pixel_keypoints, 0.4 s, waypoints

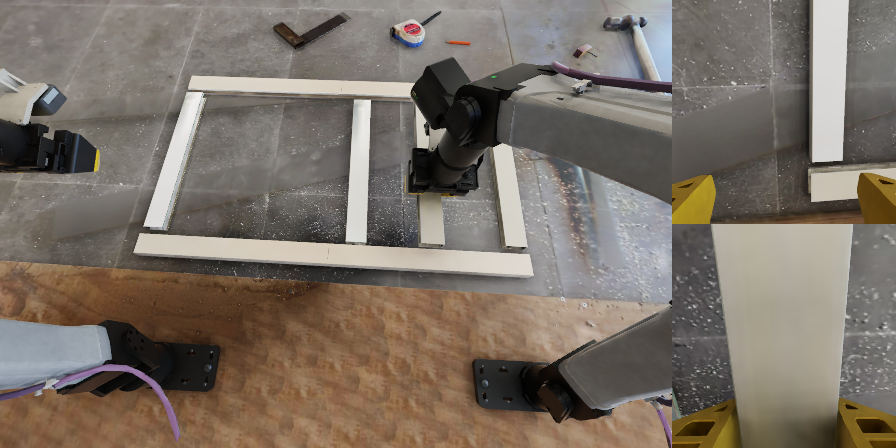R 171 -65 552, 0 28 96, 100 7 -2, 40. L -431 -99 487, 13 11 99, 99 3 -13, 68. Camera 566, -3 -37 -93

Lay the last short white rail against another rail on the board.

R577387484552433490574436488 L136365475252408491197406476
